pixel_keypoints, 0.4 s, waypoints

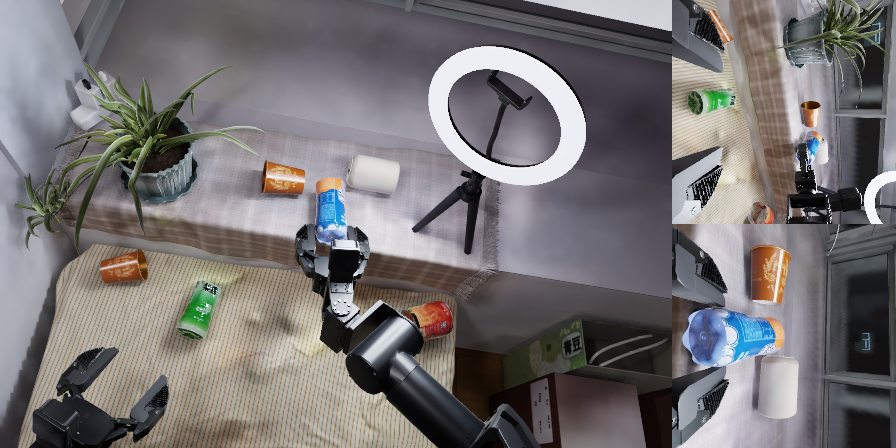R -12 4 1042, -7 -68 73, 99 5 14, 68. L -314 220 831, 36 -53 77, 88 46 -9, 82. Camera 1144, 15 -45 -88

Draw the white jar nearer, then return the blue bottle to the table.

R498568500475501501513504499 L256791499335723499282678499
